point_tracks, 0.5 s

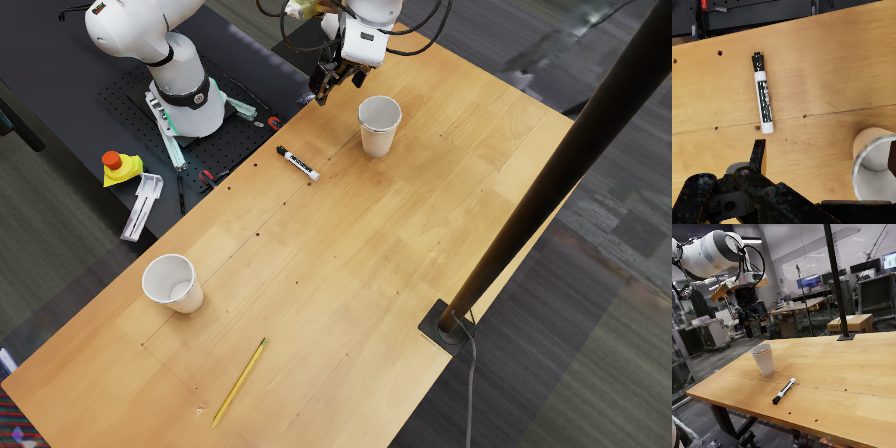R 3 -248 911, -25 40 88, 76 -49 43, 83. Camera 893, -2 -44 -90
0: (355.5, 48.0, 0.805)
1: (316.4, 103.9, 0.888)
2: (357.6, 83.7, 0.933)

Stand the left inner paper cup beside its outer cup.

0: (371.7, 41.5, 0.802)
1: (343.8, 99.2, 0.894)
2: (372.6, 80.9, 0.924)
